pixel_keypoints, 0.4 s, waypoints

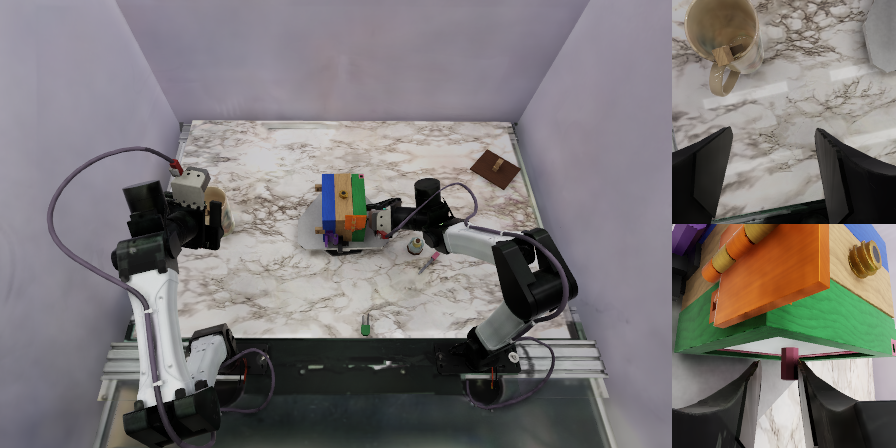R 89 -31 995, -88 -8 46, -4 -97 -25, 30. L -286 8 812, 13 -31 94, 98 17 -8, 67. Camera 951, 1 -50 -87

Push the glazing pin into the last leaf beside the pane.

R595486465549496472551463476 L341535500390510500350499500
